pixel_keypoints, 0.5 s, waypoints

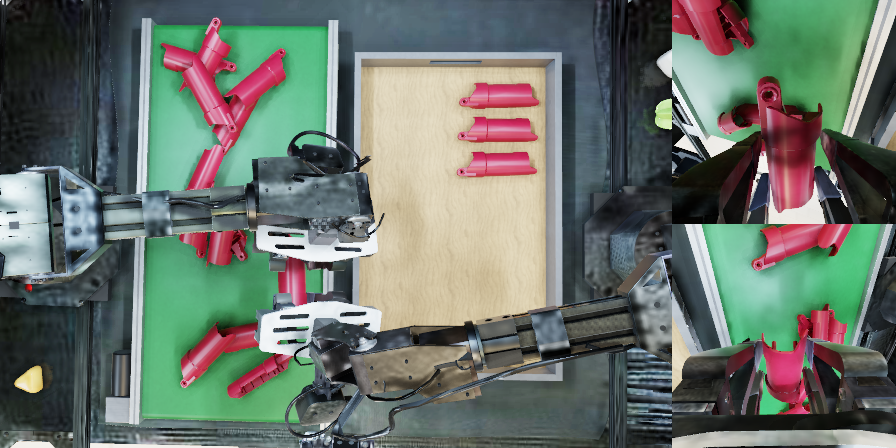R -56 103 721, -41 -14 90, -91 -5 -42, 37. L -57 53 730, -34 33 88, 94 5 34, 39. Camera 885, -3 -3 -100

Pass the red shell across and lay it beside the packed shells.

R499679512472635500458634523 L487500460492543474430541464
